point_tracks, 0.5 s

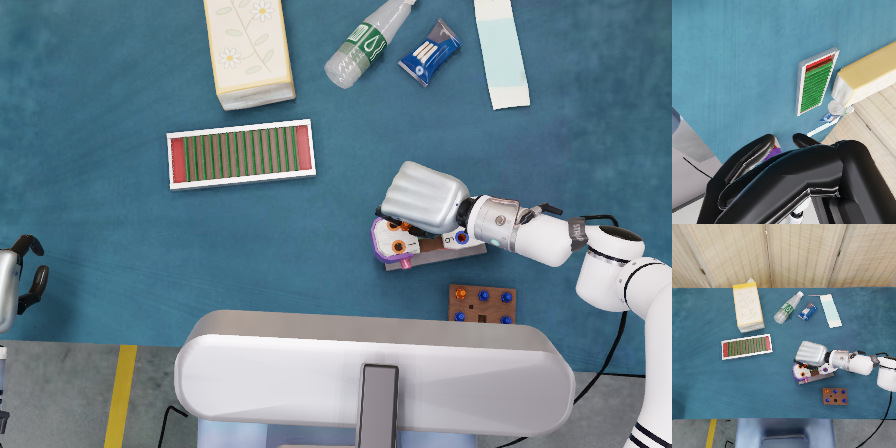R 103 5 983, -21 58 79, -89 -45 9, 13, tips -20 105 107, -41 118 136, -43 79 92, -54 79 74, -68 84 61. L -414 52 938, 62 -27 74, -6 -95 -30, 15, tips 28 98 113, 53 114 133, 49 78 87, 63 78 74, 72 83 55. Camera 1117, 0 -19 -98
0: (431.7, 175.8, 0.888)
1: (415.6, 232.1, 0.981)
2: (395.3, 222.0, 0.984)
3: (-0.020, 0.105, 0.107)
4: (-0.041, 0.118, 0.136)
5: (-0.043, 0.079, 0.092)
6: (-0.054, 0.079, 0.074)
7: (-0.068, 0.084, 0.061)
10: (-46.0, 289.7, 0.849)
11: (40.3, 249.1, 0.933)
12: (45.1, 272.0, 0.943)
13: (0.028, 0.098, 0.113)
14: (0.053, 0.114, 0.133)
15: (0.049, 0.078, 0.087)
16: (0.063, 0.078, 0.074)
17: (0.072, 0.083, 0.055)

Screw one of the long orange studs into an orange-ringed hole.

0: (420.7, 172.3, 0.903)
1: (402.6, 226.3, 0.997)
2: (390.5, 220.7, 0.999)
3: (-0.020, 0.104, 0.107)
10: (-46.0, 289.6, 0.849)
11: (40.2, 247.9, 0.932)
12: (45.4, 273.1, 0.943)
13: (0.028, 0.099, 0.113)
